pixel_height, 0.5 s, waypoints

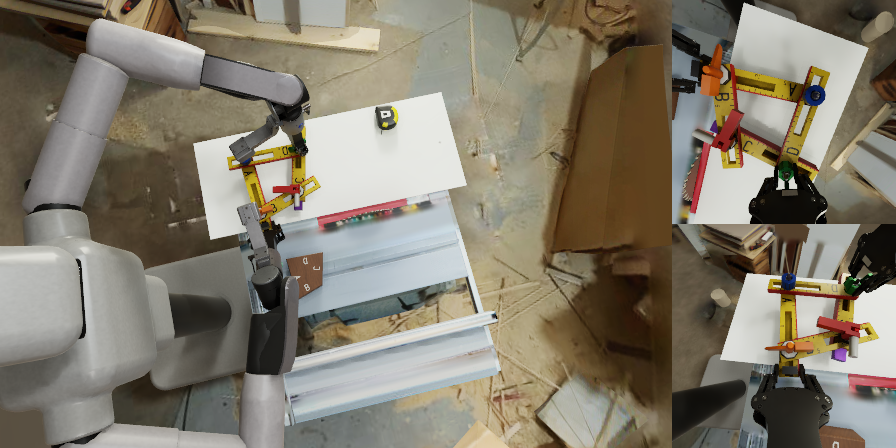R -184 1088 199, -18 77 61, 96 0 28, 36. L -103 1064 411, 1 100 -1, -53 1 85, 26. Camera 1135, 0 98 19, 100 0 0

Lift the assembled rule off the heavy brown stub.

R263221037501500500493 L296142060500499500493
